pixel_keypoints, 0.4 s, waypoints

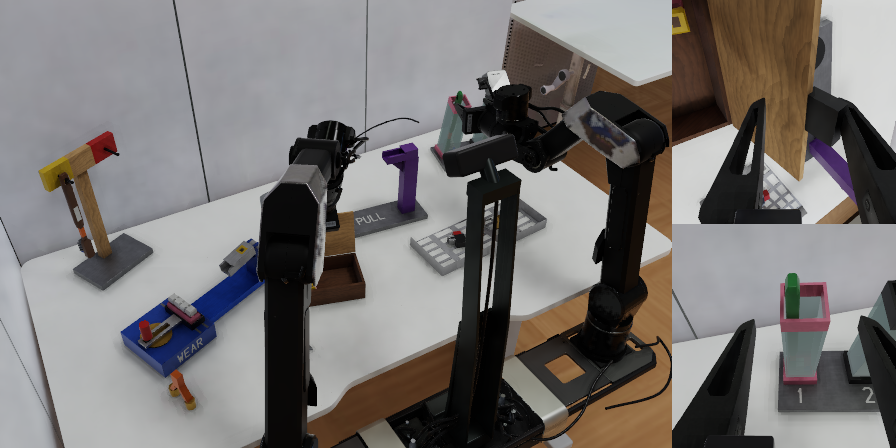R 287 -250 1413, -26 -52 82, 96 -18 19, 60. L -34 -14 1244, -9 34 94, -18 -93 32, 43. Camera 922, -1 -76 -65

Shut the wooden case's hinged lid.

R662356500619327500653318499 L495505455485496460491552466
